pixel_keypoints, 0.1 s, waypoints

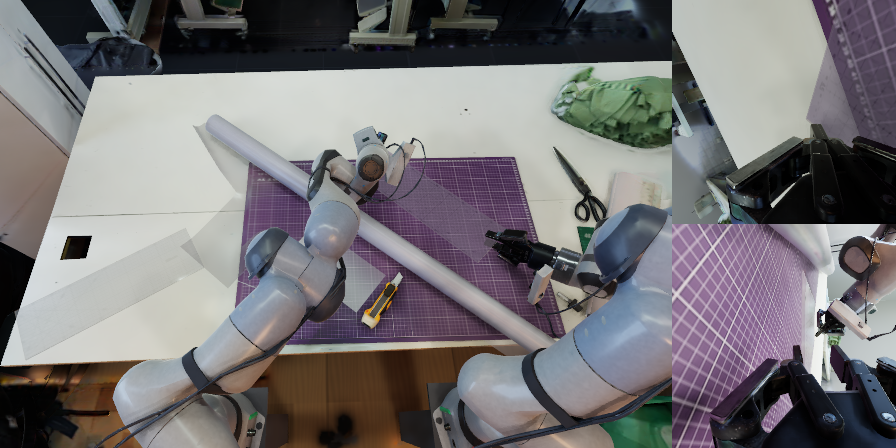R 437 42 1081, -79 -34 51, -20 -65 -74, 36. L 139 -258 1291, 15 -33 93, -35 86 37, 0. Camera 1056, 0 -45 -89

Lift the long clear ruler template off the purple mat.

R698544490652526489656506480 L538406516537402516540394517
